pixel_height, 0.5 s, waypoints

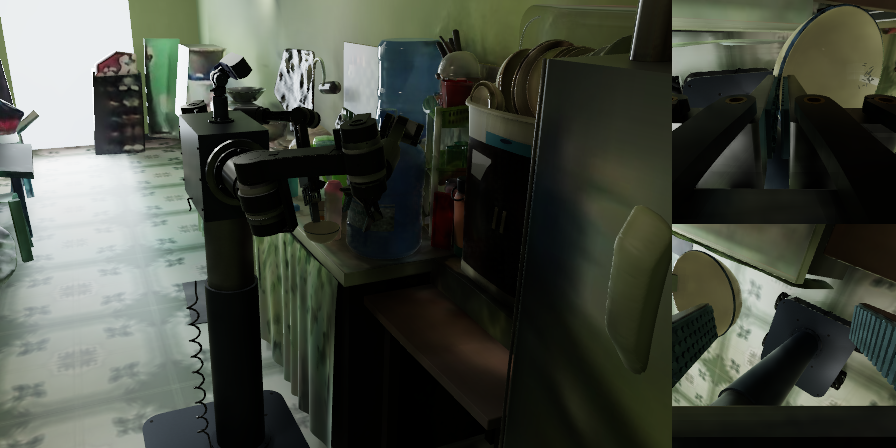R 57 617 1720, -21 90 38, 62 42 -66, 84. L -66 670 1892, 17 88 -45, 34 -48 -81, 3. Camera 908, 0 34 94, 100 0 0

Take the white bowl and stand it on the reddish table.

R336222270502504516500 L316218238500500500497
